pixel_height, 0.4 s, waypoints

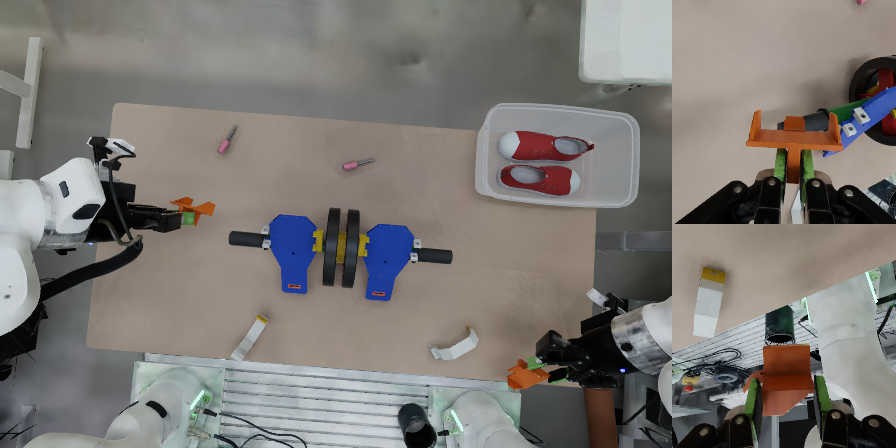R 398 660 -247, -35 78 -52, 83 0 -56, 42. L -274 604 42, 50 86 4, 85 -48 -21, 9. Camera 819, 0 100 5, 100 0 0

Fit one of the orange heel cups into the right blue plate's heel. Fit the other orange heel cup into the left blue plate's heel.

R544370159500500500460 L163268222479481527491
